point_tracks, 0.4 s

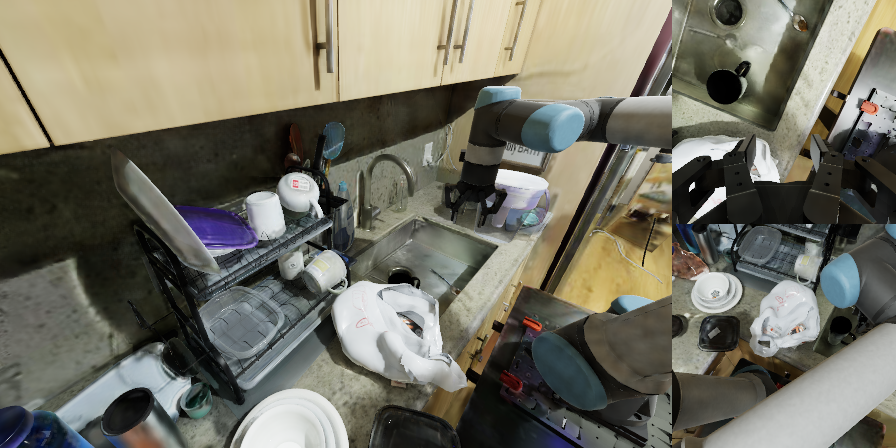R 338 -13 692, 4 86 52, 93 16 -34, 50. Camera 800, -3 -86 -51
0: (478.6, 174.6, 0.630)
1: (452.9, 217.0, 0.703)
2: (482.7, 221.3, 0.680)

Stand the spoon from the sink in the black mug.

0: (468.0, 188.4, 0.744)
1: (449.6, 220.5, 0.832)
2: (469.3, 230.8, 0.779)
